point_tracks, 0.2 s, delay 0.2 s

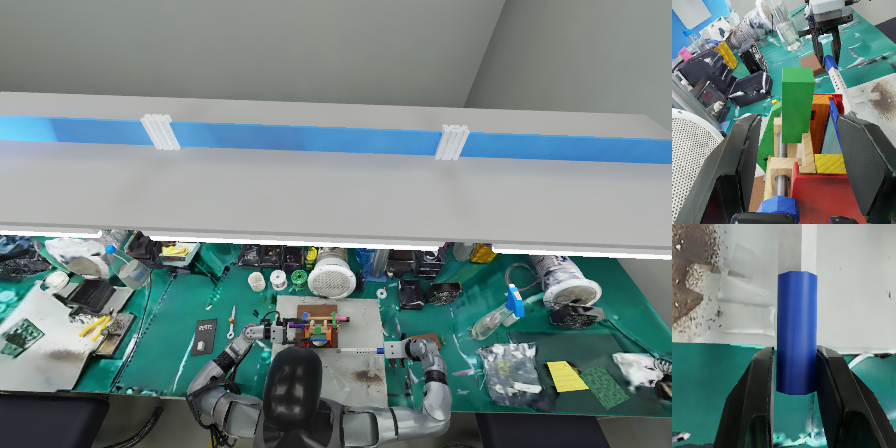R 187 450 957, -52 40 75, -1 -88 47, 19. L -98 350 885, 99 4 15, 0 97 -24, 43. Camera 1090, 2 -64 -76
0: (413.8, 349.1, 0.867)
1: (389.4, 357.2, 0.948)
2: (388.2, 345.0, 0.966)
10: (268.7, 331.4, 0.867)
11: (305.9, 341.2, 0.878)
12: (306.5, 320.6, 0.893)

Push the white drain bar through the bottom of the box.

0: (414.1, 349.7, 0.866)
1: (389.3, 354.8, 0.951)
2: (388.8, 348.6, 0.961)
10: (268.6, 331.5, 0.867)
11: (305.8, 341.4, 0.877)
12: (306.4, 320.5, 0.893)
